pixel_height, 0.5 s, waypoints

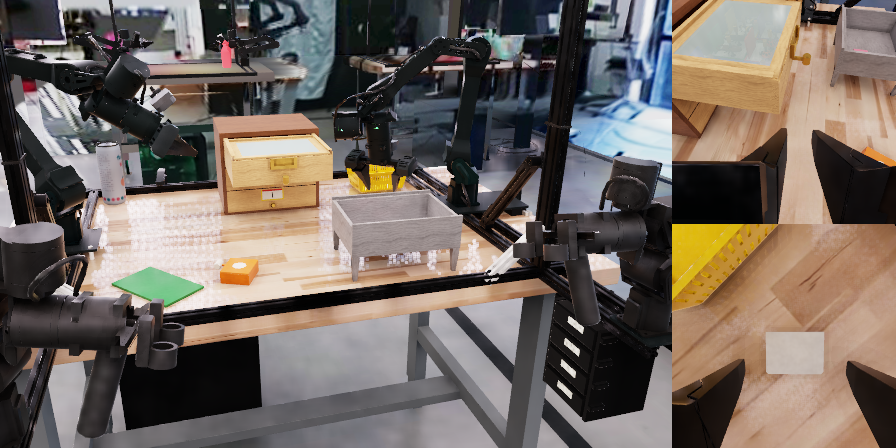R 120 460 1462, 11 97 24, 89 0 -45, 66. L -290 287 1151, 74 57 35, 43 0 -90, 17. Camera 503, 0 36 93, 100 0 0

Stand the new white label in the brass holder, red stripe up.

R382200010499499500501 L190151217500500500501
